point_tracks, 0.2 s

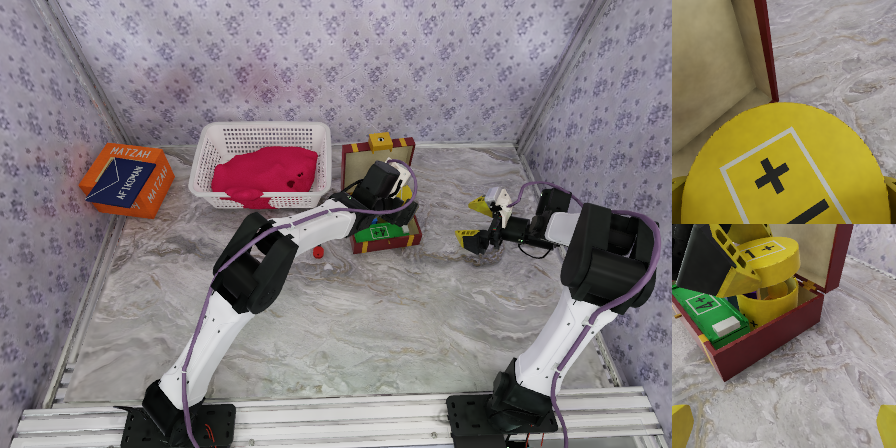R 313 -10 939, -81 -21 55, 52 -70 50, 90. L 142 -66 974, 47 -19 86, 80 51 -32, 84. Camera 848, 2 -57 -82
0: (520.8, 230.9, 0.874)
1: (458.8, 236.3, 0.912)
2: (474.9, 204.4, 0.967)
10: (375.0, 204.8, 0.871)
11: (411.7, 207.9, 0.957)
12: (375.9, 187.4, 0.991)

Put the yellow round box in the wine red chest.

0: (520.5, 231.2, 0.874)
1: (458.5, 236.8, 0.912)
2: (474.7, 205.0, 0.968)
10: (374.7, 206.2, 0.875)
11: (409.4, 207.9, 0.963)
12: (377.6, 189.7, 0.993)
